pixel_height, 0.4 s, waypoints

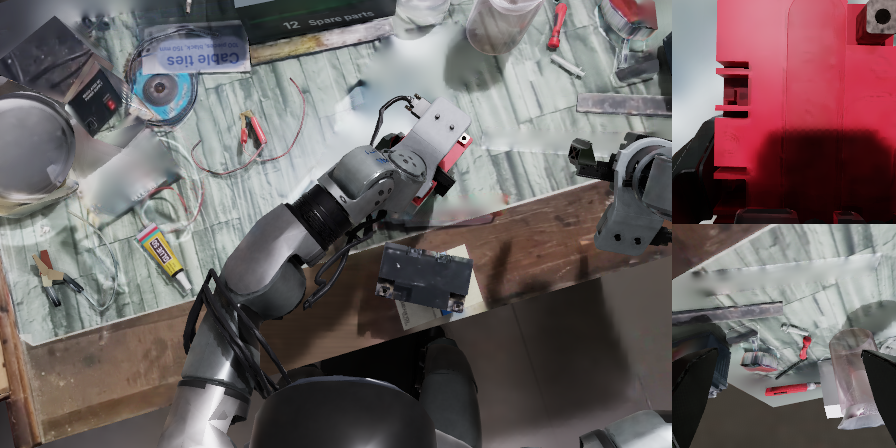R 276 691 168, 4 93 37, -98 -4 21, 81. L 75 798 192, 29 89 35, 77 0 -64, 69. Camera 864, -5 99 13, 100 5 0

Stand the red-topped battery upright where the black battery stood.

R614156173500500500501 L433148085506499495460
